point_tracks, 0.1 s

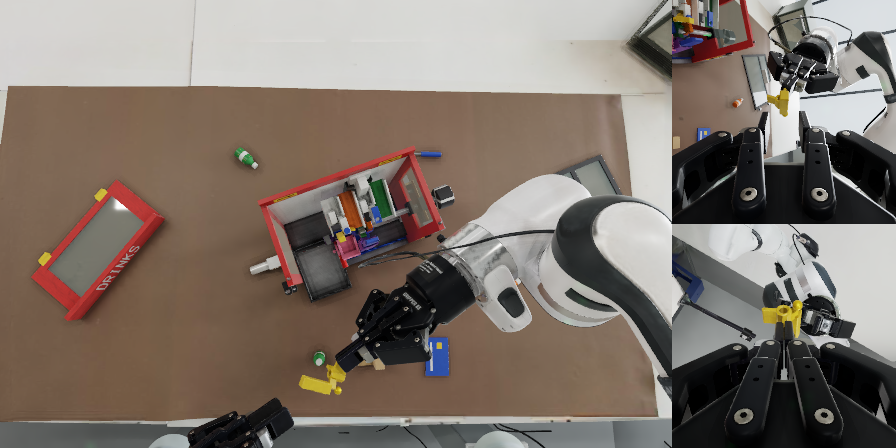R 14 160 440, -81 58 -8, 30 29 -91, 3. L -65 209 400, 81 -39 44, 44 -10 -89, 30. Camera 890, 2 -14 -99
0: (427.4, 298.2, 0.450)
1: (344.9, 352.6, 0.451)
2: (351.4, 364.8, 0.429)
10: (164.1, 496.5, 0.347)
11: (283.5, 425.9, 0.378)
12: (269.7, 409.0, 0.423)

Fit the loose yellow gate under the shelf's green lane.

0: (426.9, 296.9, 0.452)
1: (345.3, 352.2, 0.450)
2: (350.9, 362.5, 0.432)
10: (175.0, 481.0, 0.352)
11: (293.4, 416.0, 0.383)
12: (278.5, 399.1, 0.427)
